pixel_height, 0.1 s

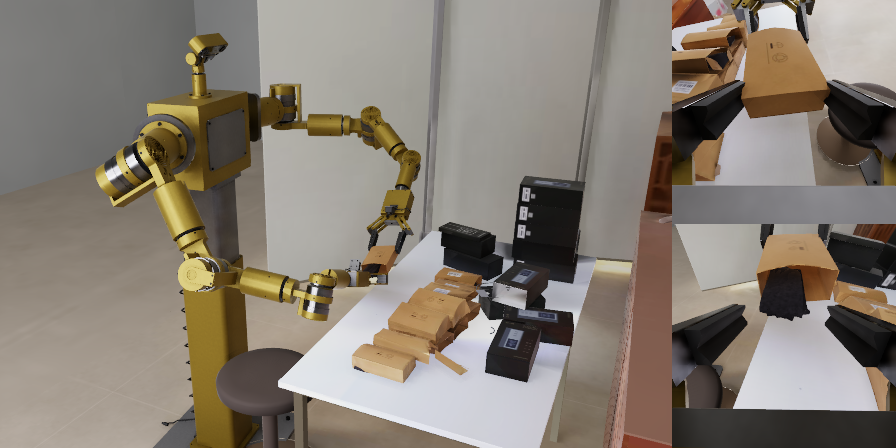R 97 788 1701, 35 39 85, 94 -14 -32, 80. L 146 755 1828, -29 58 -76, -88 15 45, 76. Camera 879, 0 34 94, 100 0 0

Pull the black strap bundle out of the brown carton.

R369275100500500499493 L385250127500499500493
